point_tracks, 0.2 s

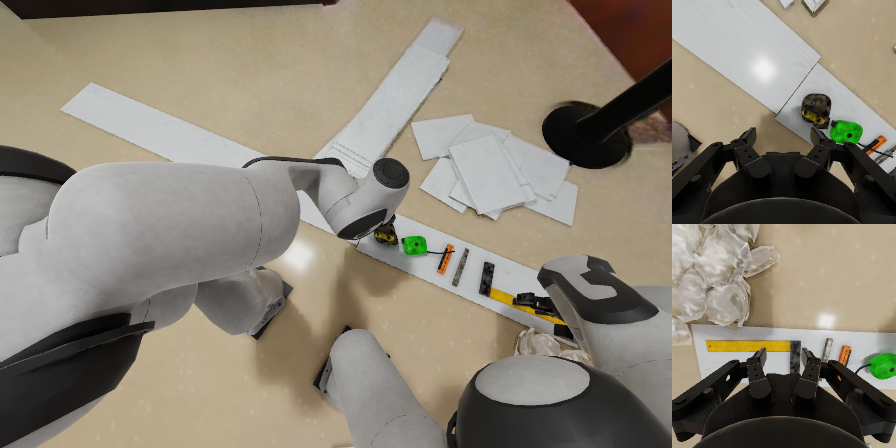R 553 236 621, 0 32 95, -93 -36 13, 55. L 100 15 698, 0 33 94, 98 -20 7, 85. Camera 830, 0 -33 -94
0: (572.1, 308.3, 0.508)
1: (542.9, 311.8, 0.617)
2: (515.6, 301.2, 0.626)
10: (373.0, 215.0, 0.585)
11: (382.7, 225.5, 0.702)
12: (351.1, 231.9, 0.695)

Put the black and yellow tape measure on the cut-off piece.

0: (572.2, 308.4, 0.508)
1: (543.0, 311.9, 0.616)
2: (515.7, 301.3, 0.626)
10: (374.1, 214.5, 0.584)
11: (383.6, 225.0, 0.701)
12: (352.0, 231.6, 0.694)
